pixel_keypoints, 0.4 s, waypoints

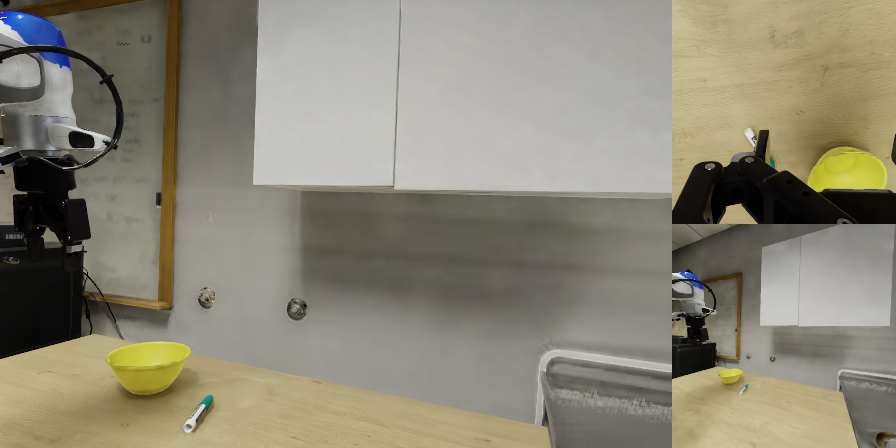R -424 64 642, -1 99 15, -88 -8 47, 89. Camera 395, 4 -100 -2

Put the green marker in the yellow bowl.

R247471549267589564237581526
